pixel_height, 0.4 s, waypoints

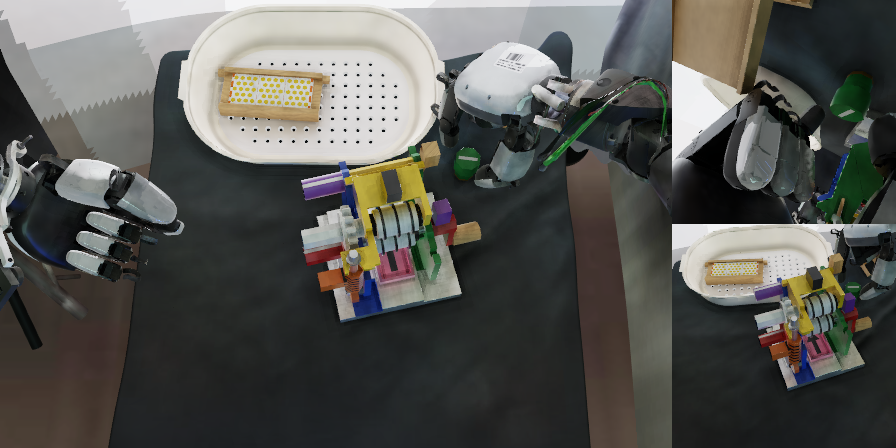R 135 797 399, -40 87 -30, 61 1 -79, 40, tips 13 107 81, 16 41 87, 20 76 14, 36 76 4, 53 77 -6. L -168 654 263, 93 1 36, 2 100 -8, 20, tips 43 -93 60, 38 -46 63, 22 -65 6, 36 -66 -10, 51 -64 -22. Camera 843, -2 93 37, 100 2 0

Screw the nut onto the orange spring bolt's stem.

R466161033500500501506t500500500i500501500 L173221189500501500498t500500500
